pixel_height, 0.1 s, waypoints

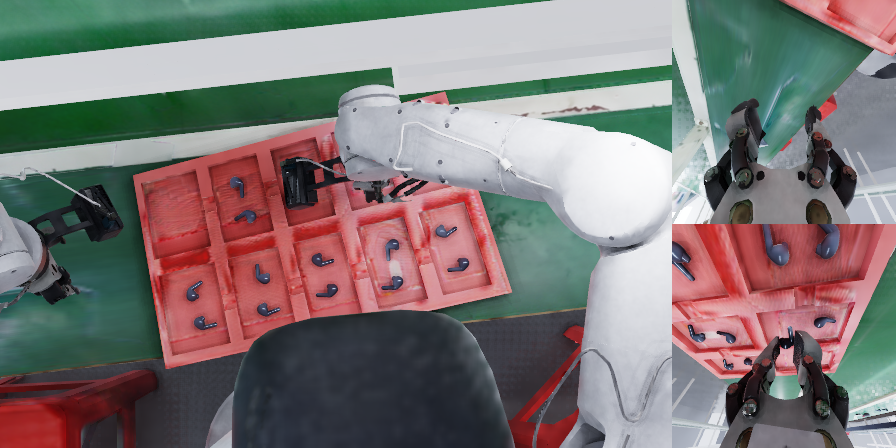R 47 1165 266, 0 100 1, -15 -1 99, 19. L -380 1101 121, 0 100 0, 52 0 -85, 59. Camera 1221, 0 99 17, 100 0 0

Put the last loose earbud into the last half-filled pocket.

R367180043499499500494 L059271119500500500502
